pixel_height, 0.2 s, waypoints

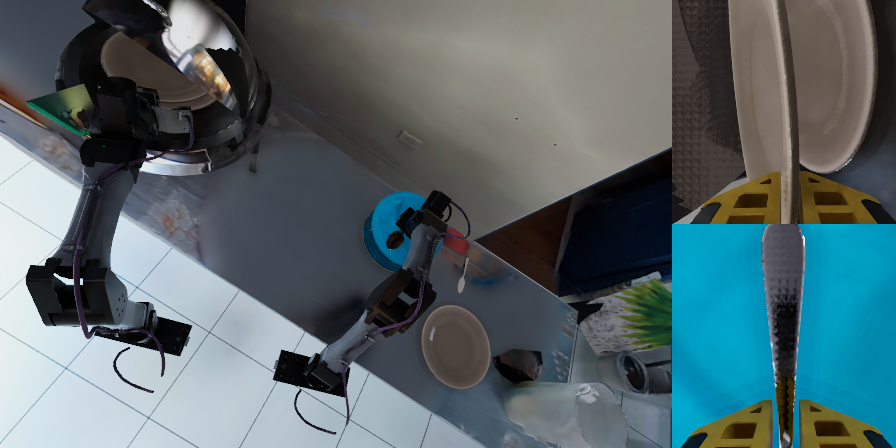R 509 885 388, 28 90 34, 73 3 -68, 9. L -236 673 540, 0 41 91, 1 91 -41, 4. Camera 988, 26 89 37, 96 -28 0

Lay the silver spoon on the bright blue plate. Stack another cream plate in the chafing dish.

R407227099498500500491 L161093292498506501496
